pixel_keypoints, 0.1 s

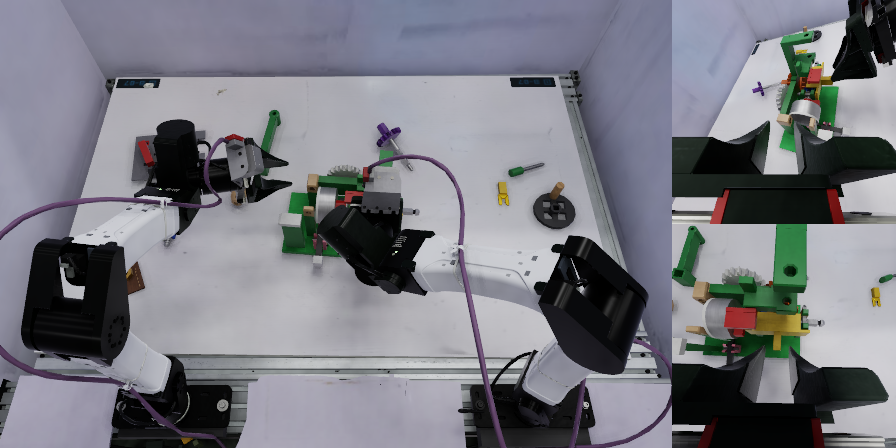R 71 -2 941, 9 -52 85, 100 6 -7, 34. L -92 -92 924, 95 -16 26, 20 96 -17, 34. Camera 955, -2 -48 -88

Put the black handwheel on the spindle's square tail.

R567533432549475441583479439 L382437500452447499446401500
